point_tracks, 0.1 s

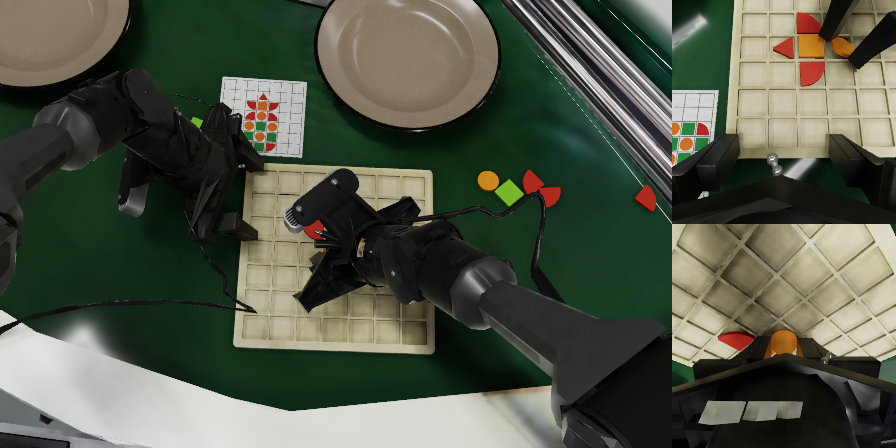R 0 31 893, -34 3 94, -73 62 -28, 24. L -100 -30 912, 45 34 82, -4 93 -37, 76. Camera 865, 5 -36 -93
0: (376.7, 252.5, 0.780)
1: (349.8, 239.8, 0.900)
2: (321.2, 264.2, 0.887)
10: (185.0, 154.2, 0.813)
11: (245.7, 237.1, 0.894)
12: (252.1, 160.0, 0.930)

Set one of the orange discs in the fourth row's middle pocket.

0: (382.3, 256.5, 0.788)
1: (353.0, 247.1, 0.906)
2: (332.6, 264.5, 0.898)
10: (185.7, 163.4, 0.826)
11: (243.9, 247.2, 0.904)
12: (249.7, 171.9, 0.944)
